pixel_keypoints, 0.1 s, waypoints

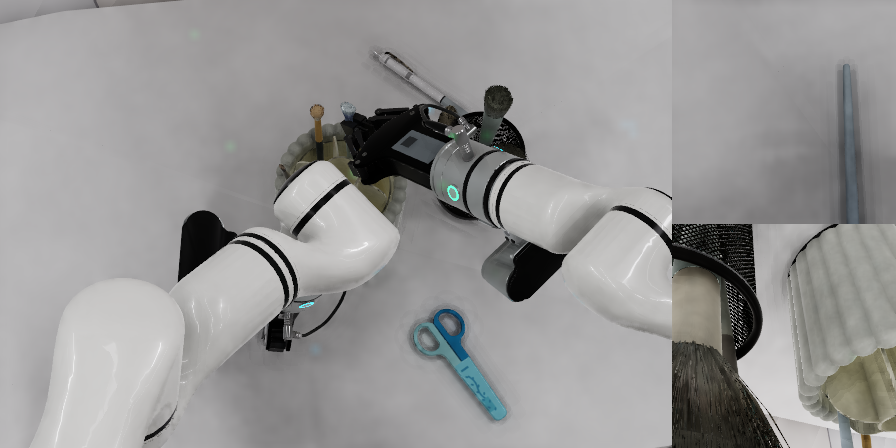R 18 -91 950, -58 -33 74, -72 64 -28, 6. L -65 96 1040, -18 31 93, 3 -94 33, 22. Camera 1029, 0 -32 -95

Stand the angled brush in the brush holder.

R601417508525355506511374508 L451595499437605500434671499
